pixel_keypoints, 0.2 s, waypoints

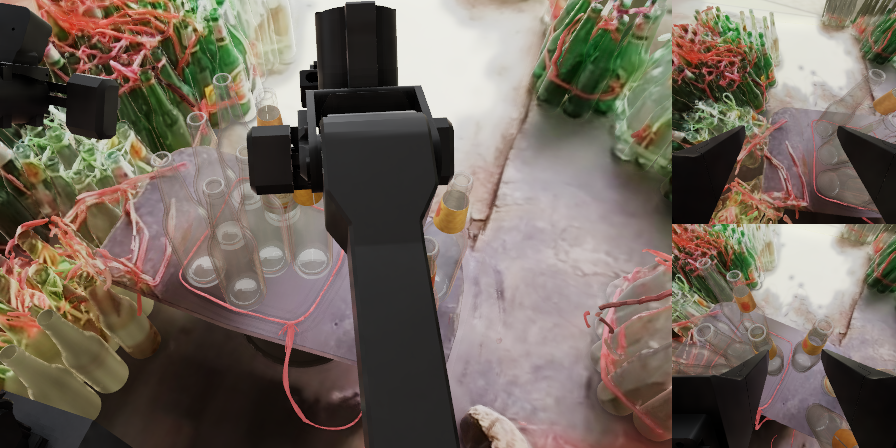R 10 -72 549, -5 -15 99, 100 -6 4, 48. L -305 -150 613, 21 -22 95, 96 21 -17, 86. Camera 696, 0 -58 -82

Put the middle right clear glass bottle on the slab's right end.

R475364556435376539499364547 L161308500287324499205300501
